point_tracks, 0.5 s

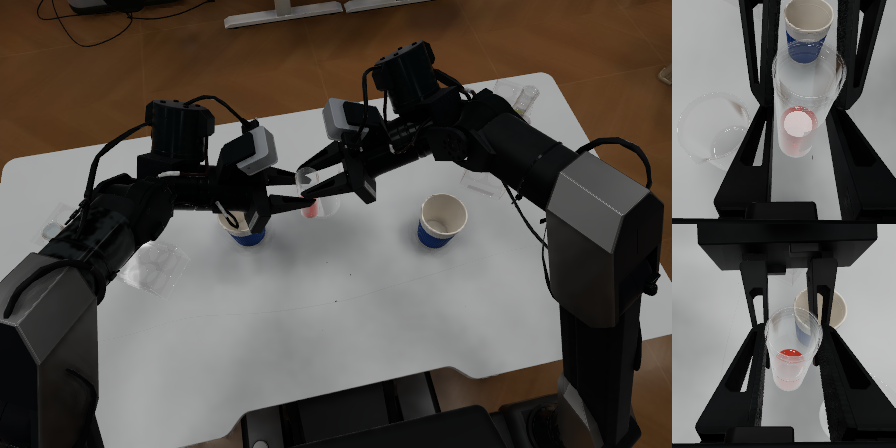R -36 -58 545, -89 34 32, -19 -89 42, 29. L -45 -45 568, 88 0 47, 22 88 -41, 28. Camera 702, 0 -43 -90
0: (392.9, 144.8, 0.507)
1: (312.2, 196.1, 0.535)
2: (306.4, 165.2, 0.555)
10: (215.5, 188.4, 0.512)
11: (306.8, 206.9, 0.558)
12: (300.3, 177.3, 0.578)

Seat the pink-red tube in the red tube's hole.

0: (392.9, 144.5, 0.507)
1: (310.4, 186.5, 0.540)
2: (308.0, 173.8, 0.549)
10: (215.5, 188.5, 0.512)
11: (308.5, 214.6, 0.553)
12: (298.8, 170.3, 0.583)
